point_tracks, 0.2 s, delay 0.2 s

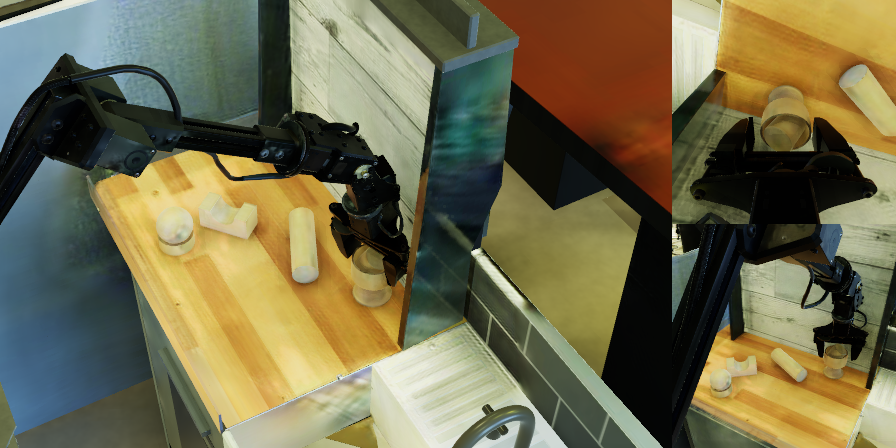R 40 34 1098, 15 58 80, -75 -47 47, 56. Camera 869, 0 -70 -71
0: (359.4, 187.3, 1.002)
1: (402.4, 274.4, 1.080)
2: (346.8, 239.5, 1.116)

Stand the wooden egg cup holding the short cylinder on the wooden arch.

0: (357.9, 191.1, 1.008)
1: (400.3, 277.5, 1.087)
2: (344.8, 242.8, 1.122)
